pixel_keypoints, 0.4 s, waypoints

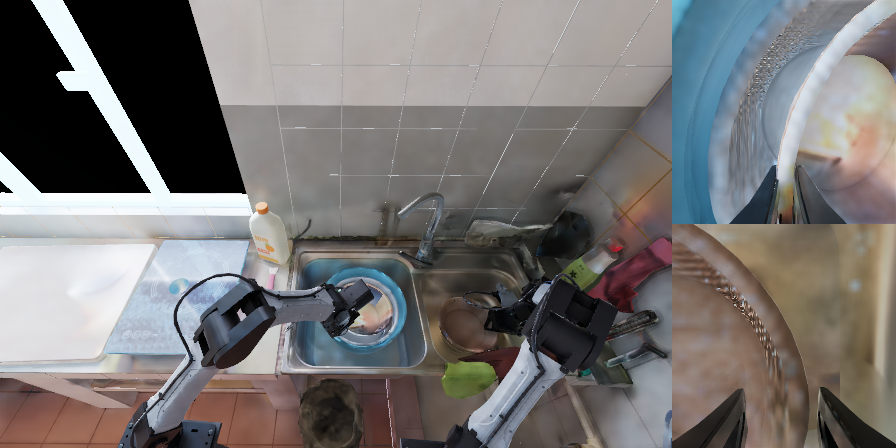R 495 324 896, -14 55 82, 98 17 6, 42. L 16 302 883, 7 44 89, 78 -58 23, 10. Camera 964, 0 -68 -73

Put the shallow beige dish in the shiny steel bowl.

R681637506653651508659652506 L503639511507645508502652510
